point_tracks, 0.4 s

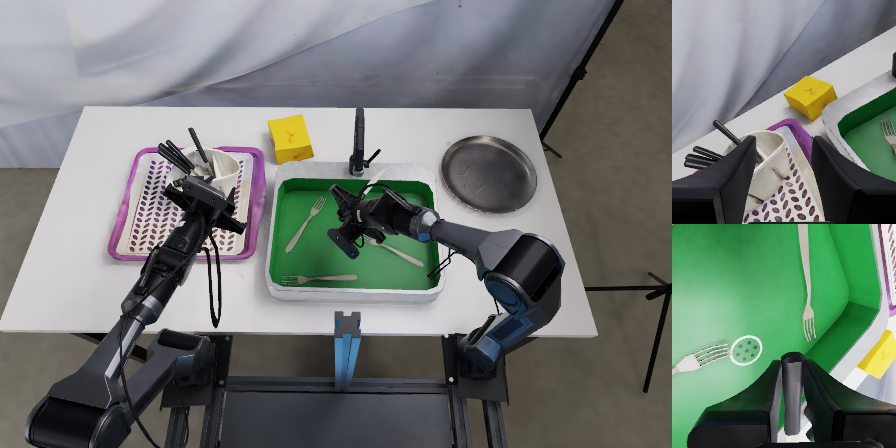R 23 -19 961, -32 0 95, -67 -71 -22, 16. L -238 -74 852, 17 -65 74, 86 47 22, 42. Camera 974, 0 -47 -88
0: (366.1, 214.3, 0.847)
1: (351.2, 221.2, 0.965)
2: (340.8, 210.1, 0.957)
10: (195.5, 226.3, 0.763)
11: (234.0, 195.5, 0.858)
12: (206.2, 180.6, 0.845)

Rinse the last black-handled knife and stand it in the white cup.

0: (375.8, 218.8, 0.838)
1: (345.9, 212.7, 0.942)
2: (342.4, 205.5, 0.934)
10: (210.0, 231.9, 0.767)
11: (254.9, 202.7, 0.854)
12: (231.3, 182.3, 0.839)
